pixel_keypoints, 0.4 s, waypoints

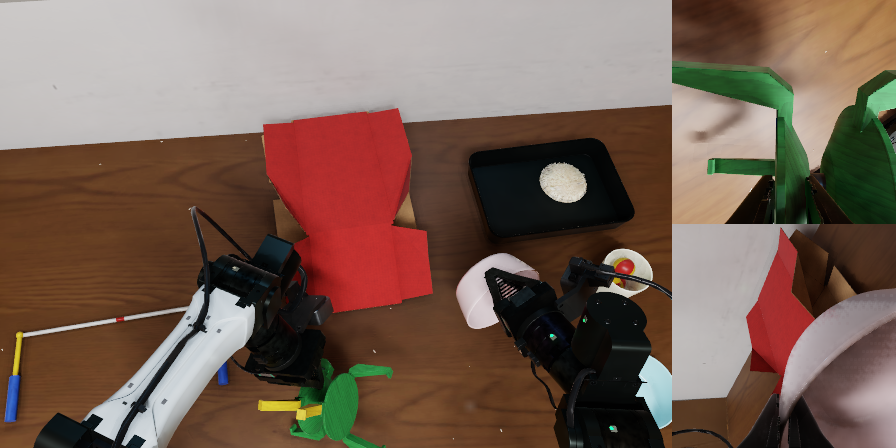R 207 71 707, -37 -56 74, 44 59 67, 5. L -31 222 764, 45 65 62, 84 -7 -54, 14. Camera 896, -1 -47 -88

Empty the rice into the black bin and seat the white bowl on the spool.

R713722436629626440635634438 L434669500484735505472733495
